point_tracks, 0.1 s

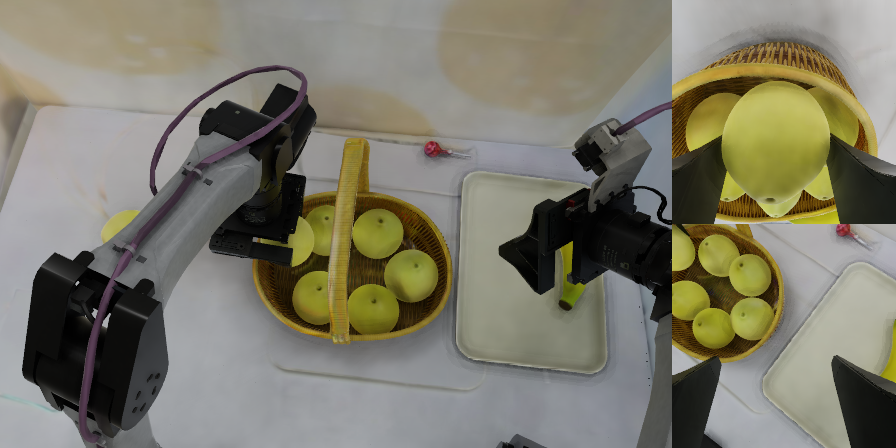R 223 10 676, -52 -36 77, 84 -38 39, 84. L -68 20 822, -8 39 92, 16 -90 40, 69. Camera 864, 2 -40 -92
0: (632.4, 279.2, 0.583)
1: (501.6, 251.8, 0.655)
2: (567.5, 215.5, 0.696)
10: (286.8, 201.4, 0.713)
11: (292.4, 209.8, 0.840)
12: (279.9, 269.6, 0.805)

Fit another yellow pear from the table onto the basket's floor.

0: (632.4, 279.2, 0.583)
1: (501.2, 251.9, 0.655)
2: (567.7, 215.5, 0.696)
10: (286.9, 204.0, 0.715)
11: (291.4, 216.8, 0.840)
12: (280.9, 267.0, 0.810)
